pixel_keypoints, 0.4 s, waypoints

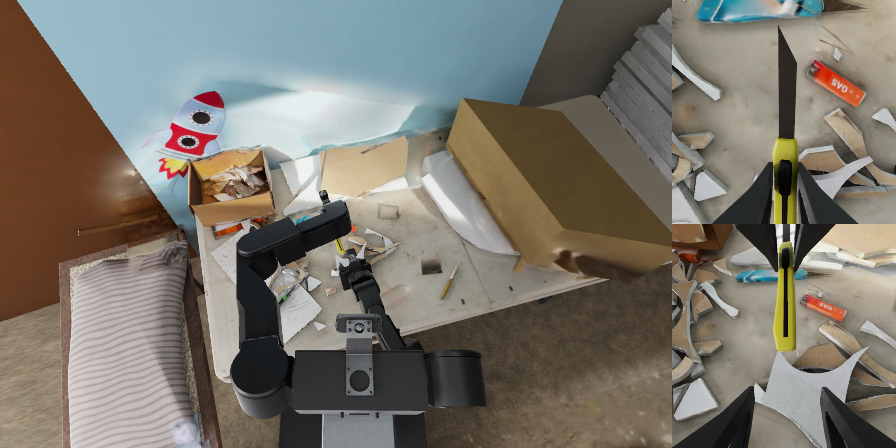R 39 129 1323, -29 -40 87, 93 -32 16, 45. L -12 15 1374, -4 32 95, 93 -33 15, 16. Camera 1355, -2 -48 -88

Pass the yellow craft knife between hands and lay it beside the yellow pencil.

R517561527499539527514532525 L499488501500504500495507502
